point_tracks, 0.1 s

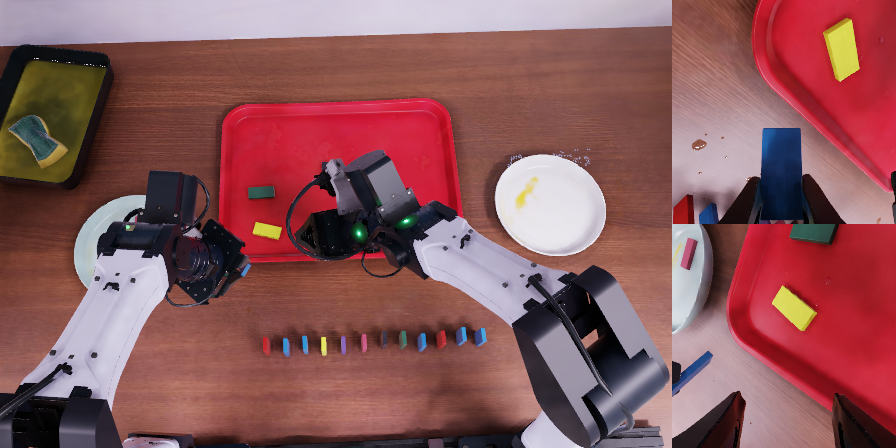R -35 16 866, -67 9 73, 72 -16 68, 40. L -144 62 849, 37 15 92, 55 -83 -9, 19. Camera 902, 0 -36 -93
0: (369.5, 227.7, 0.778)
1: (297.7, 238.0, 0.845)
2: (327.4, 231.3, 0.886)
10: (190.6, 258.4, 0.739)
11: (246.5, 254.8, 0.847)
12: (232.5, 276.7, 0.850)

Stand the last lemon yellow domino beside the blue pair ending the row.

0: (352.3, 218.4, 0.782)
1: (282.6, 231.5, 0.849)
2: (309.4, 214.7, 0.887)
10: (177.2, 280.0, 0.732)
11: (239.0, 276.5, 0.836)
12: (230.5, 297.4, 0.837)
